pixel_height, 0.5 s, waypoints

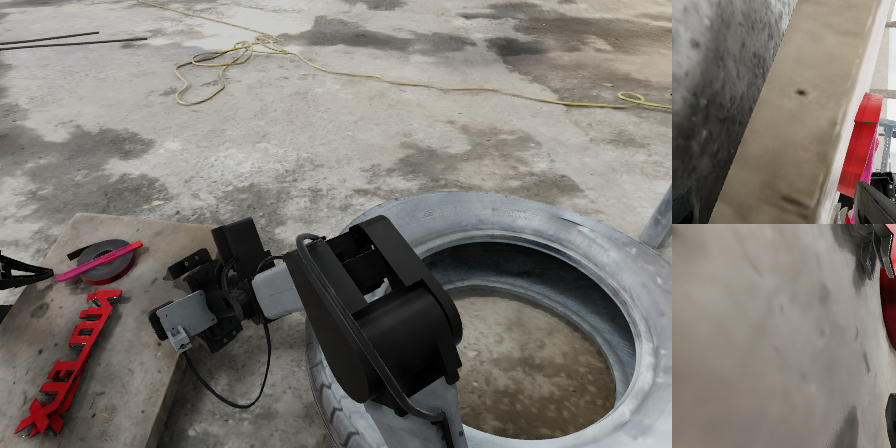R -238 554 541, -76 54 37, -39 -83 39, 97. L -482 560 573, 78 34 53, 31 -94 14, 77. Camera 630, 0 59 81, 100 0 0

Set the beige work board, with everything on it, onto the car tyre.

R173294103502497505498 L056282085509499487474
